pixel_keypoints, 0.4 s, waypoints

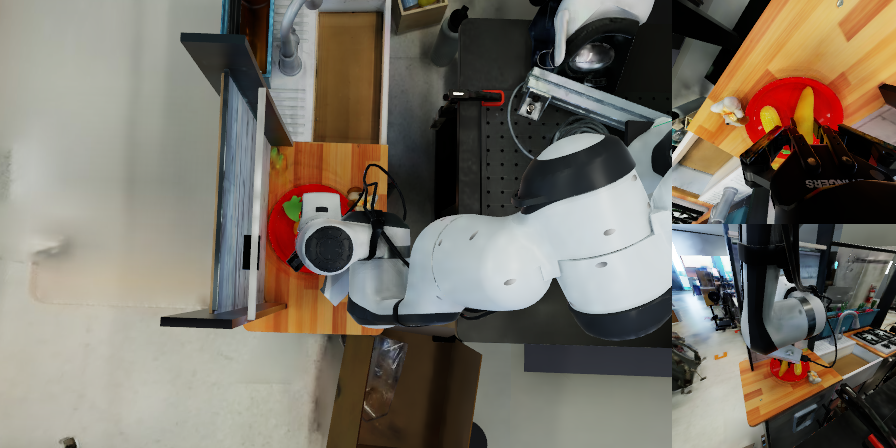R -44 30 1240, -10 -2 99, -71 71 -6, 31. Camera 1275, 0 -9 -100

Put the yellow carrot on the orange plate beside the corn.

R476527508484504508460539507
